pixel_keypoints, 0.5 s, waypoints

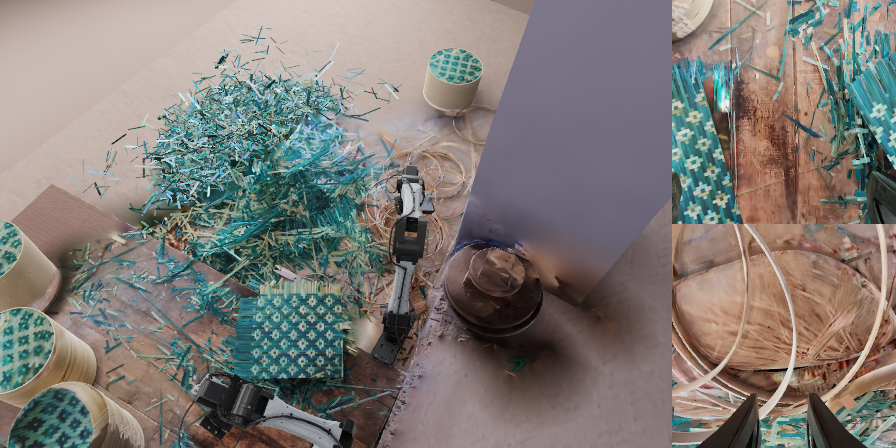R 254 -19 1927, 3 46 89, 22 86 -46, 27. L -293 472 1351, -41 30 86, 51 -71 49, 98. Camera 1751, 0 -54 -84

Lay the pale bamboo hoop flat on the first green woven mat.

R571472511567491509570503511
